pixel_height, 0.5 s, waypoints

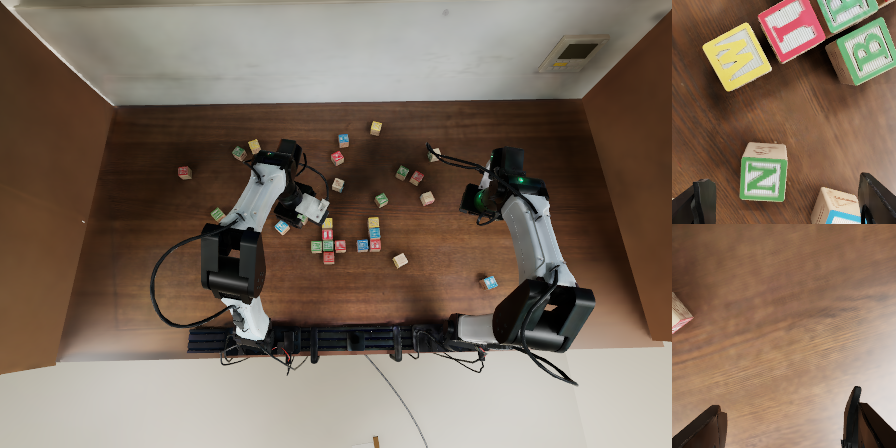R 367 803 299, 7 97 23, 96 -1 -29, 55. L -94 851 289, 22 97 -13, -41 -3 -91, 62. Camera 933, 0 95 30, 100 0 0

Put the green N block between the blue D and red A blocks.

R474207130500500500501 L299209088502511499501
